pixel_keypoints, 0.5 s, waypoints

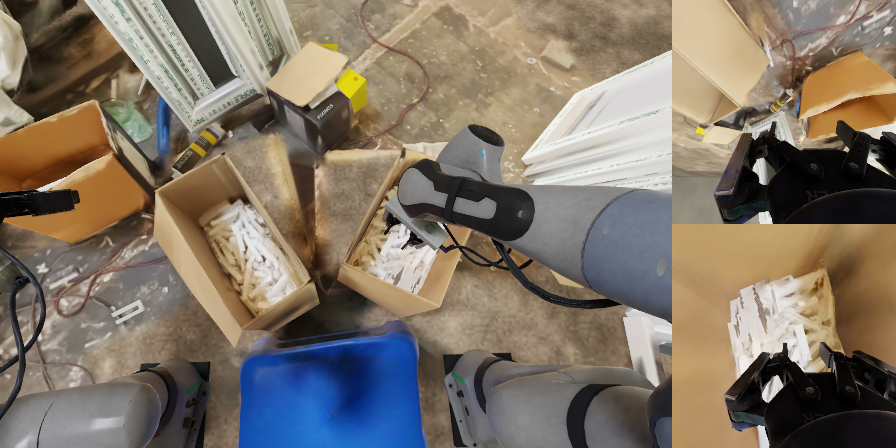R 152 36 822, -31 55 78, -74 -65 17, 52. L -471 -43 537, -2 -20 98, -100 6 -1, 88. Camera 908, 0 -31 -95

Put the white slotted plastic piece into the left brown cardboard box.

R580489549569543543546512544
